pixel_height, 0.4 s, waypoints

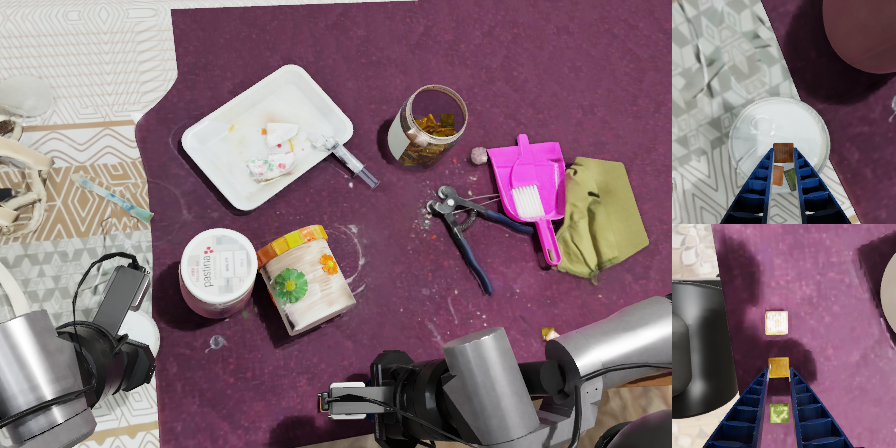R 190 844 17, -27 96 0, -5 -1 100, 20. L -143 846 81, 8 96 25, 96 -1 -28, 18. Camera 859, 16 94 30, 99 -17 0

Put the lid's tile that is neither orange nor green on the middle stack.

R372401048500500499507 L116348046499499500492
